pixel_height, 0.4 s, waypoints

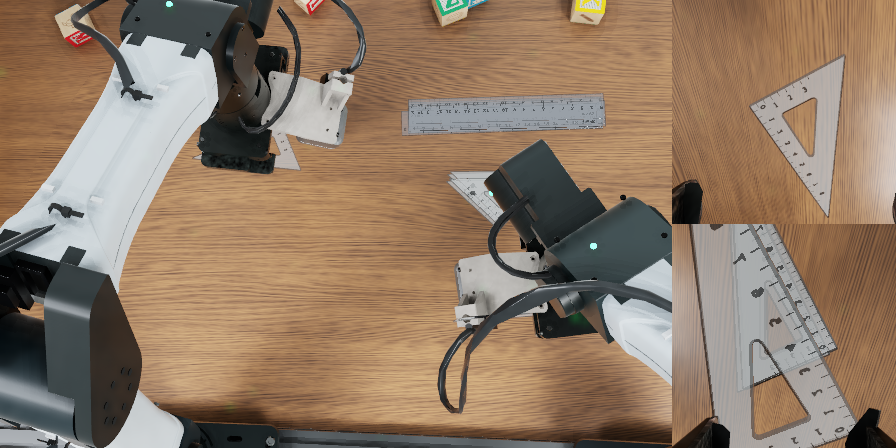R 127 778 45, 2 100 0, -12 0 99, 55. L -163 767 207, 0 100 0, -13 0 -99, 75. Camera 851, -11 99 13, 99 11 0

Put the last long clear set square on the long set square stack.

R554281073500500500497 L273144015499500500501
